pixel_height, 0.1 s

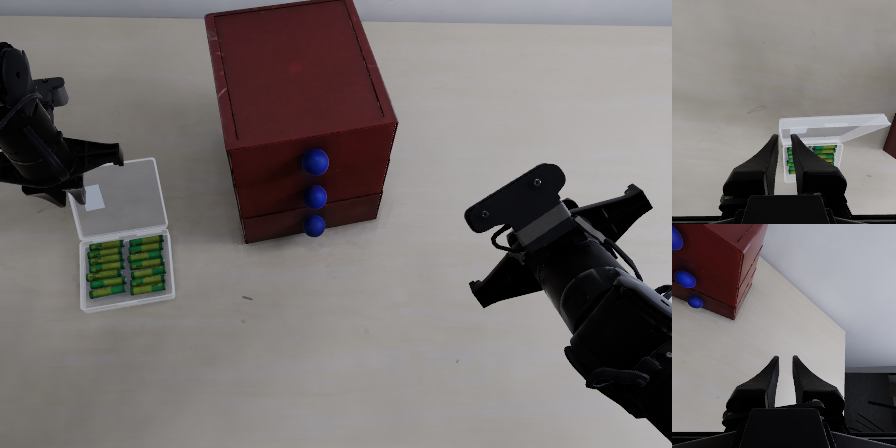R 222 507 272, 7 66 75, 78 -50 37, 16. L -296 656 371, 2 100 0, 98 -2 18, 17. Camera 722, 5 89 46, 100 -5 0

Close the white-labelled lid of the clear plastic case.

R534218215500500500499 L067188069502499499501
